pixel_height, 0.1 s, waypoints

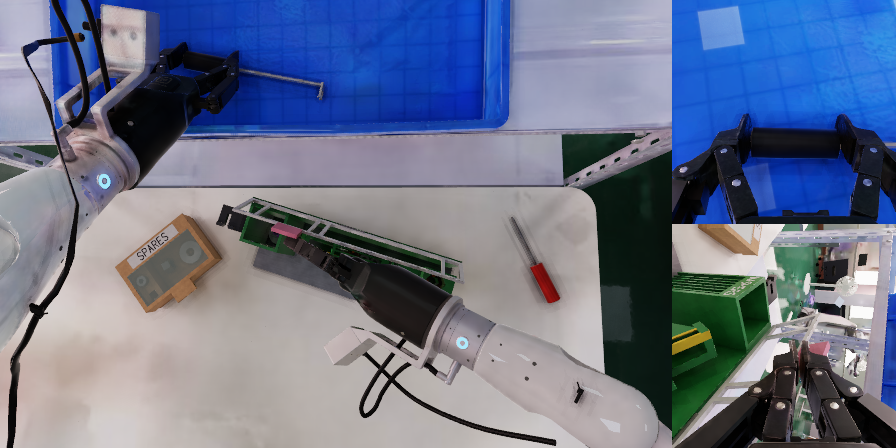R -131 642 42, -82 38 43, -34 -92 18, 0. L -223 542 280, 15 64 75, 98 0 -20, 64. Camera 870, -11 99 11, 99 11 0

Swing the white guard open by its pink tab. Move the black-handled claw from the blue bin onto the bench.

R295226242498500497500 L210054327500500501459
